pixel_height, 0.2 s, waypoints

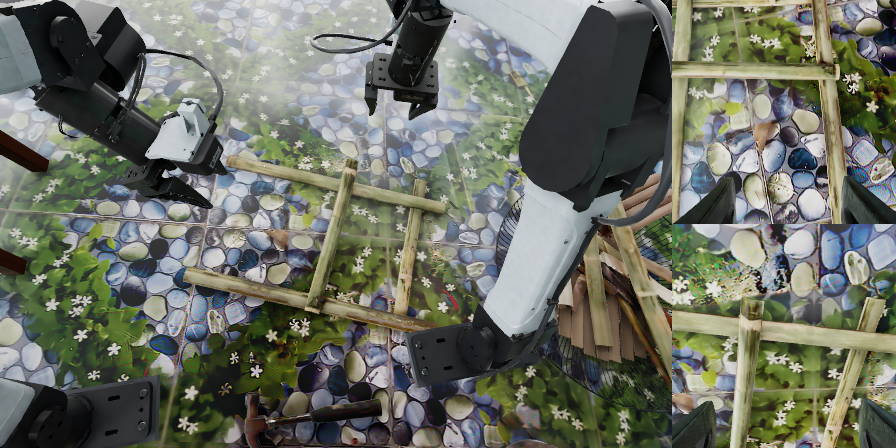R 149 453 414, 1 100 5, 100 0 -7, 70. L -130 422 227, 63 76 -14, -24 2 -97, 53. Camera 689, 10 92 38, 99 -11 0

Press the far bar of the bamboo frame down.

R391110235500500500501 L197196287495503494501
